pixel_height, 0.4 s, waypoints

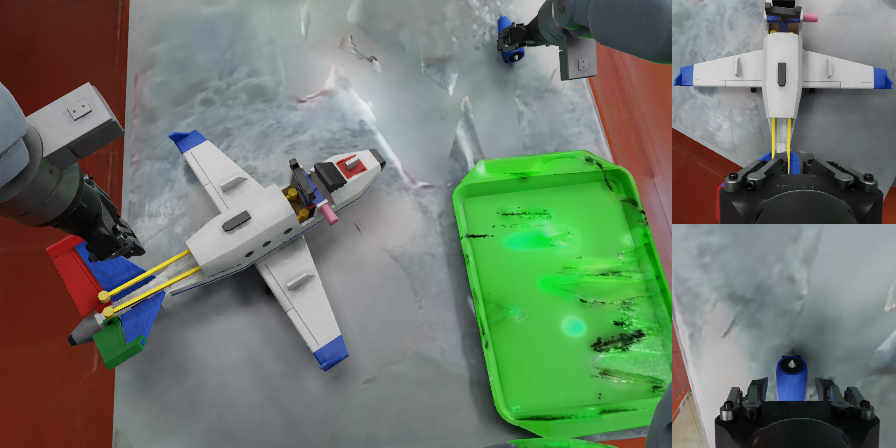R 314 867 730, -8 87 49, -99 0 -16, 52. L -227 655 264, 13 99 10, 56 1 -83, 13. Camera 900, 0 91 41, 100 0 0

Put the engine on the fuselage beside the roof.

R513044029501501500460 L136246245500500500501
